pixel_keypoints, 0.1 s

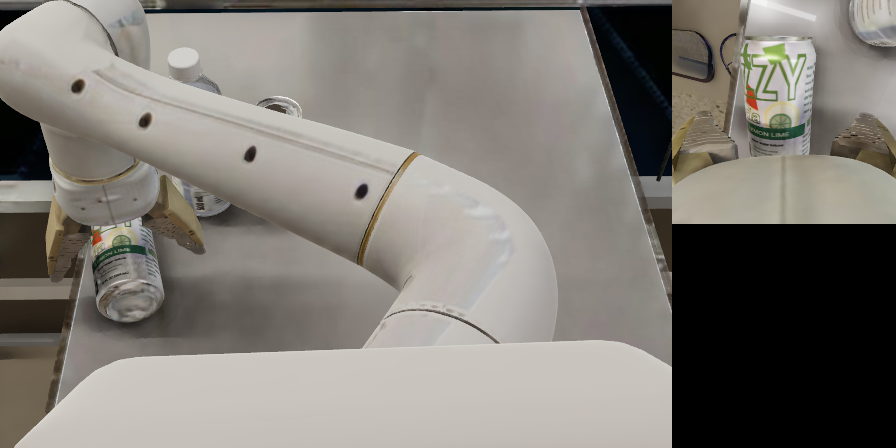R -204 36 896, -1 62 78, 96 -20 17, 127. Camera 756, 0 -64 -77

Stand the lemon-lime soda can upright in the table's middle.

R272445510218590508370540508
